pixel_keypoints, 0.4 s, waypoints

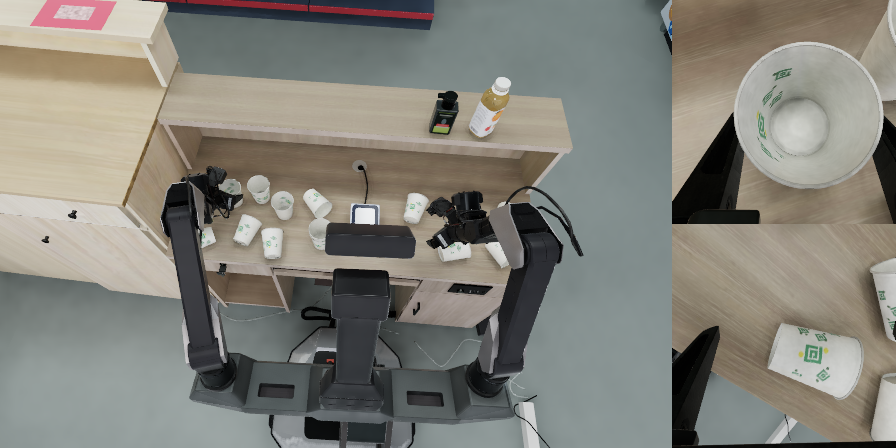R 319 20 1151, -13 1 99, 81 -58 11, 106. L -348 -105 1278, 28 -33 90, 93 33 -17, 66. Camera 1158, 1 -46 -89

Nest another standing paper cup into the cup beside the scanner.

L374465491405456493384445492
